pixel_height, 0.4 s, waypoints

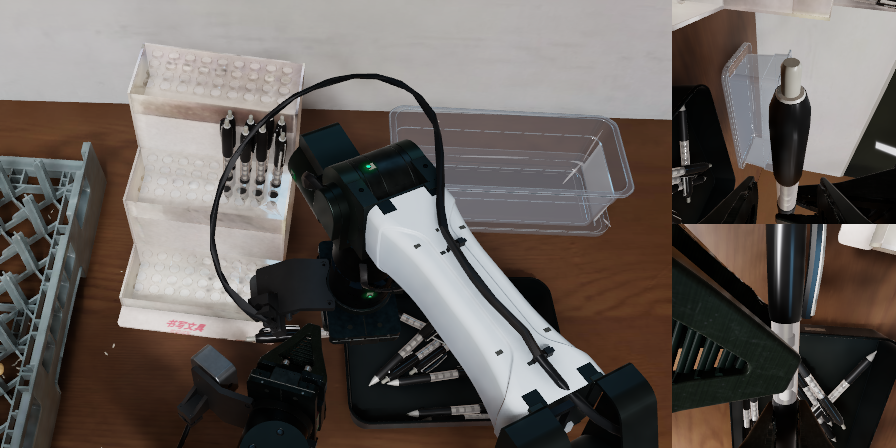R 79 711 331, 1 100 -1, -12 2 99, 9. L 40 716 315, 30 16 94, -6 -98 18, 28. Camera 879, 8 84 54, 100 -9 0

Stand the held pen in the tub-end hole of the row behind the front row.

R351327168501501501491 L313341162500501500496
